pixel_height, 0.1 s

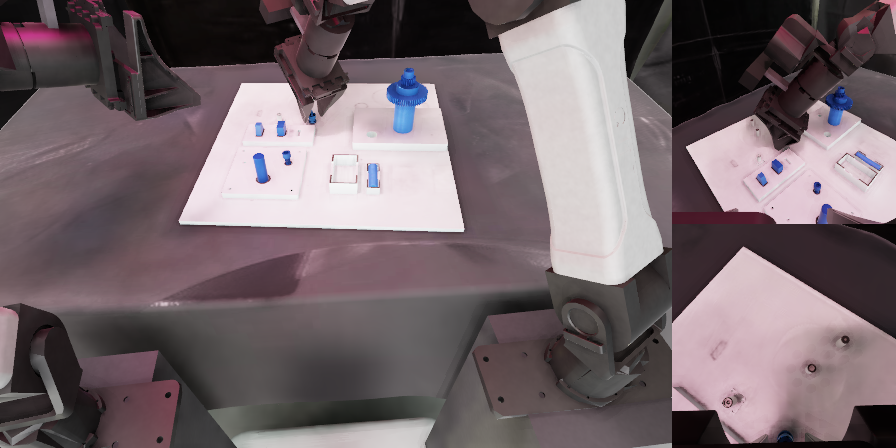R -50 370 603, -32 81 49, 84 0 55, 30. L -204 238 449, 69 29 67, 70 -2 -72, 73. Camera 393, -2 73 68, 100 3 0

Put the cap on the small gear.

R313114023501500500470 L175090156500500500501
